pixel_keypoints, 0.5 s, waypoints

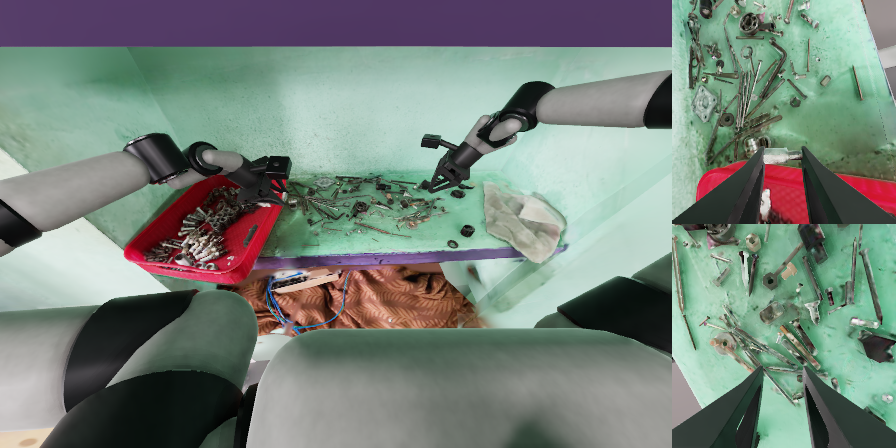R 273 -106 593, -40 57 72, 44 -57 69, 34. L -135 -67 526, 54 38 75, -13 92 -37, 30. Base. Camera 434, 1 -69 -72

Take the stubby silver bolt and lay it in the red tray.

R640383550612448543613432548 L396406530429468520434450524 B500500500
